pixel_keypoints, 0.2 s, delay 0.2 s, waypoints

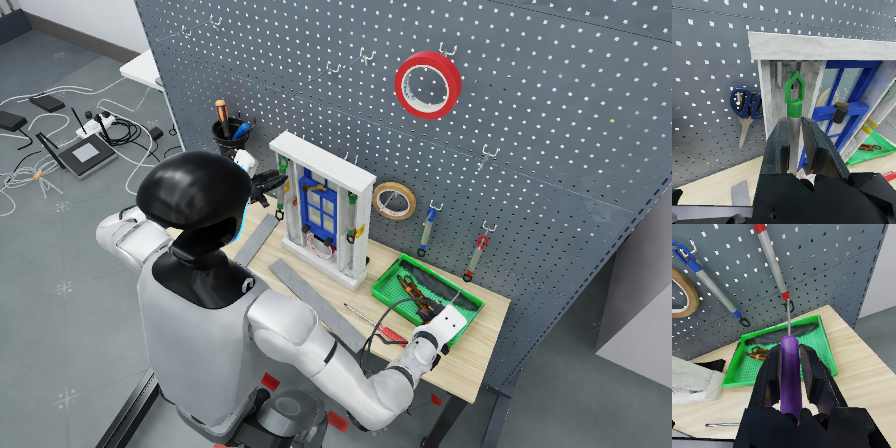R 235 197 991, 49 -39 78, 72 68 -11, 19. L -123 -109 1011, 79 -38 48, 61 58 -54, 15. Camera 1014, 0 -64 -77

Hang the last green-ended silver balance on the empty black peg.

R579683516606651509611663507 L403451508452427511448420503
